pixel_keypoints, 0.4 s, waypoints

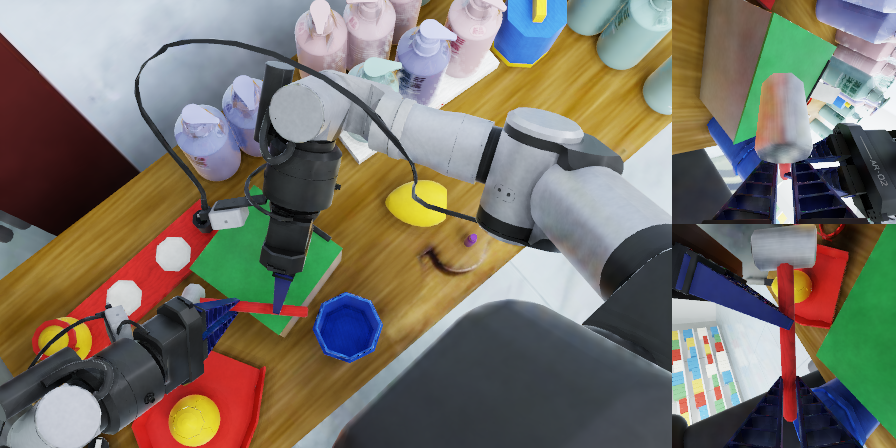R -79 108 937, -27 87 41, 8 -41 91, 14. L -141 112 941, 54 -41 73, 5 -86 -51, 14. Camera 1135, 0 -20 -98

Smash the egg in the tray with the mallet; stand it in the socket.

R463504500439633494443607506 L334695501397614504397632497
